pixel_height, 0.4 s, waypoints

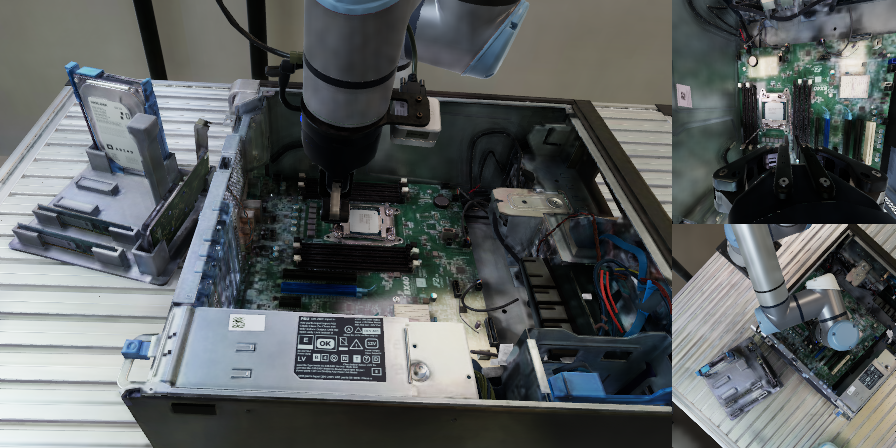R 19 383 402, 1 98 21, -2 21 -98, 12. Camera 473, 4 71 70, 100 -6 0

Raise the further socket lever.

R331227059500500500499
